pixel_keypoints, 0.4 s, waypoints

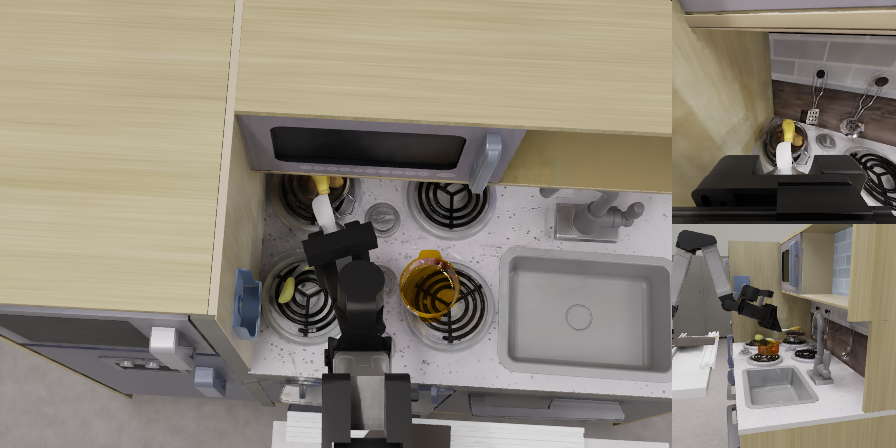R -8 12 1446, -26 -78 56, 96 -27 5, 18. Camera 1475, 0 -26 -97

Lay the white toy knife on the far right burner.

R560612492540508498563506497
